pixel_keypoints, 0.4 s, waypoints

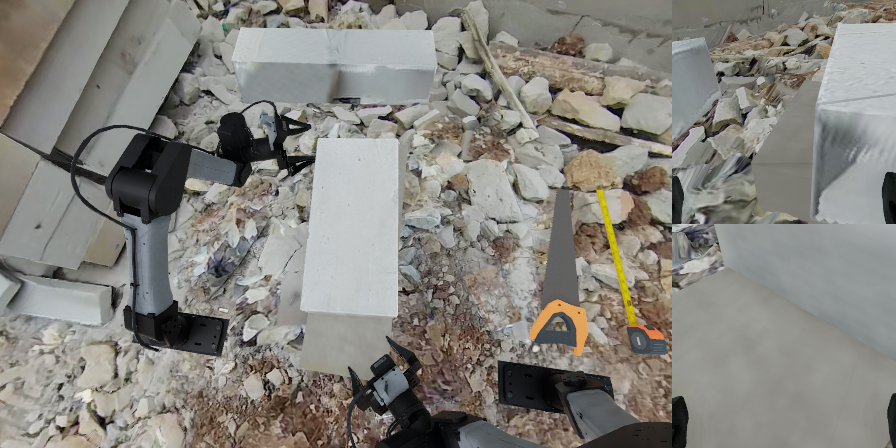R 74 279 648, -49 -52 70, 80 -59 13, 98. L -70 -211 803, 98 -17 11, 20 92 -33, 97. Camera 831, -7 -33 -94

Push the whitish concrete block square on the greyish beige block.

R542772549494692518549663498 L427393519476414517469355523
